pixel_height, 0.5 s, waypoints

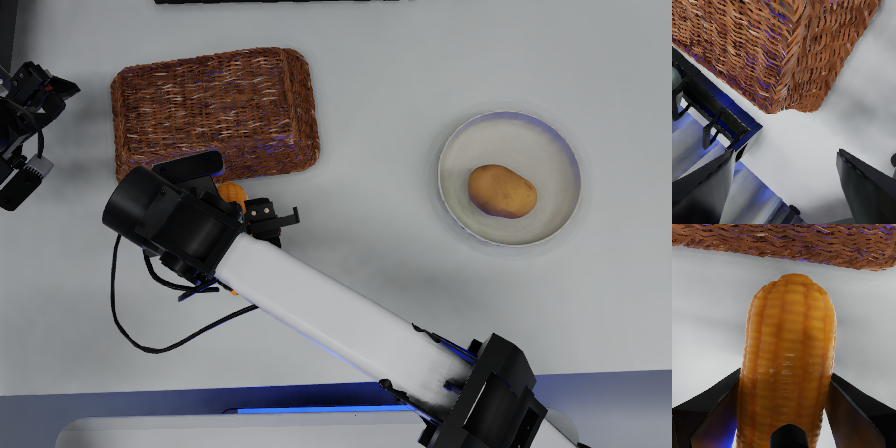R -127 683 161, -4 96 29, 97 -3 23, 43. L -339 649 313, 31 74 60, -74 58 -33, 62. Camera 788, -1 97 24, 100 1 0

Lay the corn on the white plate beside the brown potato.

R393173116482441498457 L056103139500500500499
